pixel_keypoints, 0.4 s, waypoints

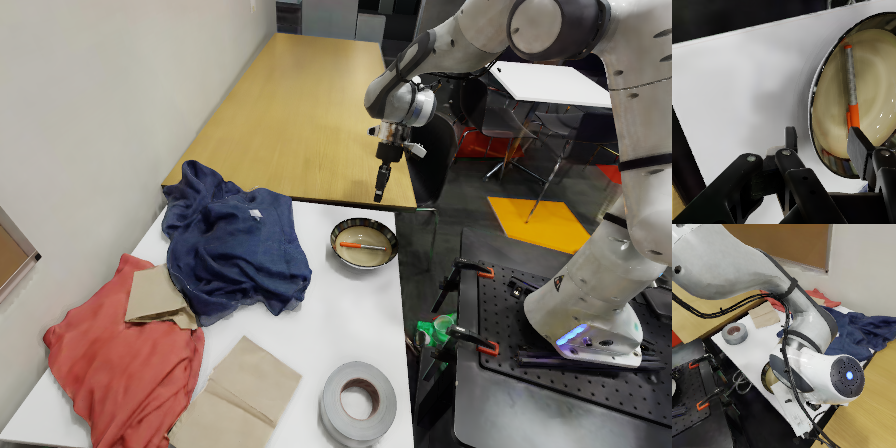R 131 -82 1000, -18 93 31, -23 27 -94, 42. Camera 734, 9 -73 -68

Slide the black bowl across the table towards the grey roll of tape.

R548411512540466513537471504
